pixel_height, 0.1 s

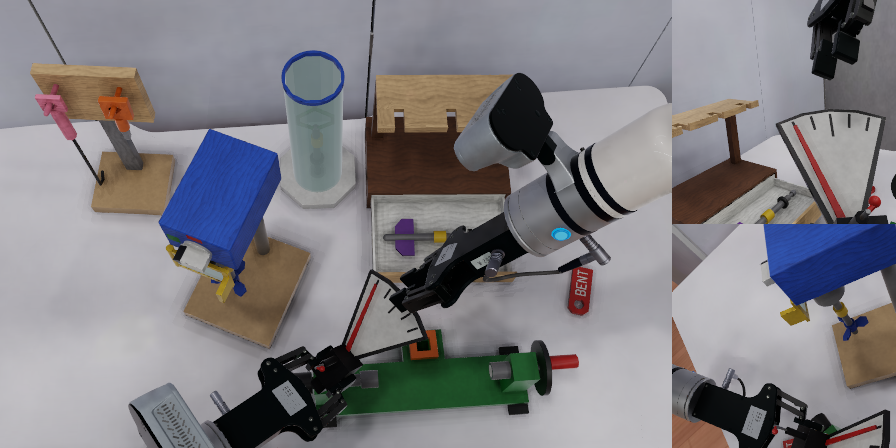R 70 644 211, -62 77 -14, 39 46 80, 24. L -5 756 157, 76 28 58, 60 2 -80, 30. Camera 914, 0 92 39, 100 0 0

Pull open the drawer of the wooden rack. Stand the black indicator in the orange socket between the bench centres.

R412288270500500500499 L331375154506485492470
